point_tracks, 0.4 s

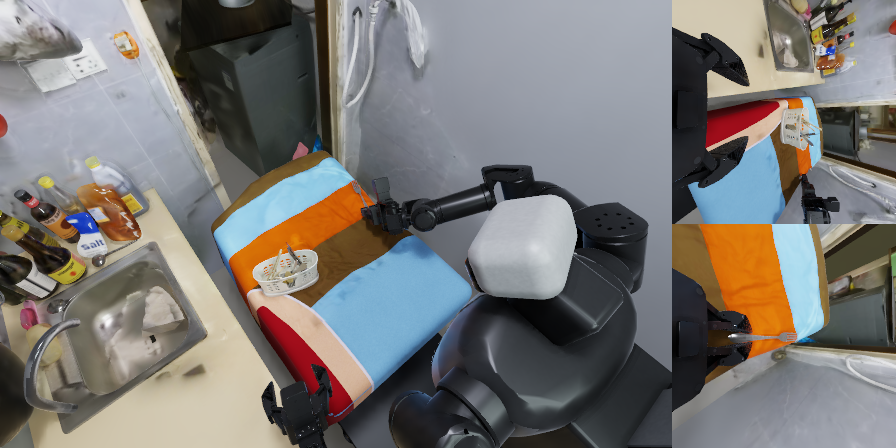R 121 -59 1262, -22 -18 96, 95 -27 17, 17. L -106 351 791, -31 -29 91, 92 -31 22, 92. Camera 1032, 0 -55 -83
0: (378.9, 213.2, 1.147)
1: (363.3, 209.8, 1.259)
2: (372.4, 207.3, 1.265)
10: (302.7, 411.8, 0.682)
11: (313.8, 362.0, 0.803)
12: (268.7, 381.4, 0.779)

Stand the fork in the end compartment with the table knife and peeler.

0: (380.3, 207.6, 1.114)
1: (366.1, 204.5, 1.227)
2: (371.2, 203.1, 1.231)
